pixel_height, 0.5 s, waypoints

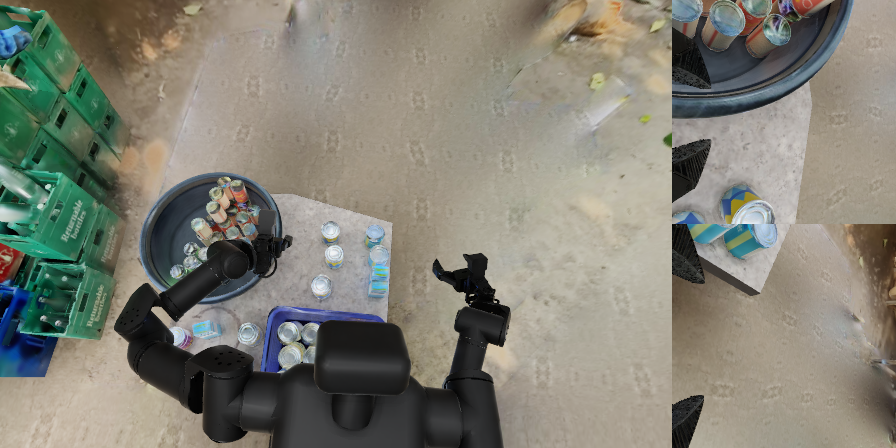R 408 1194 391, -15 60 78, 98 1 18, 95. L -183 1192 455, 7 82 57, 99 0 -12, 48. Camera 1378, 1 92 39, 100 -2 0

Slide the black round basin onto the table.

L277237188500501500499
